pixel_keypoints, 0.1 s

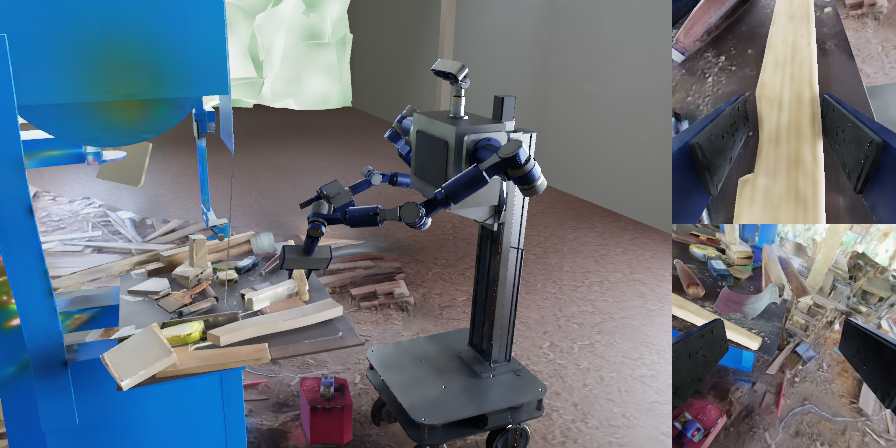R -110 -45 2299, -88 44 -17, -42 -58 70, 86. L -125 170 1963, -22 50 84, 97 1 25, 51. Camera 860, 0 -94 -34

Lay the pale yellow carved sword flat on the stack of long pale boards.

R499463500477494500467471500 L469552499467576497458576502
